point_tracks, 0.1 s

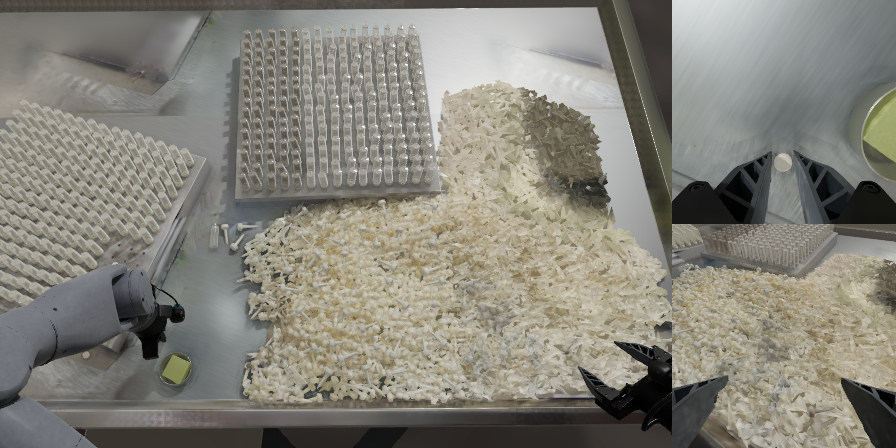R 452 228 940, -43 -38 82, 86 -44 25, 82. L -367 230 1156, 1 42 91, 18 89 -41, 16. Camera 1157, -1 -42 -91
0: (667.1, 403.5, 0.841)
1: (579.5, 373.5, 0.927)
2: (624.2, 343.3, 0.953)
10: (141.6, 318.9, 1.047)
11: (160.7, 342.5, 1.148)
12: (159.8, 325.7, 1.163)

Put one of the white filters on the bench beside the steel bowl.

10: (141.6, 318.9, 1.047)
11: (160.8, 344.0, 1.147)
12: (159.7, 324.1, 1.164)
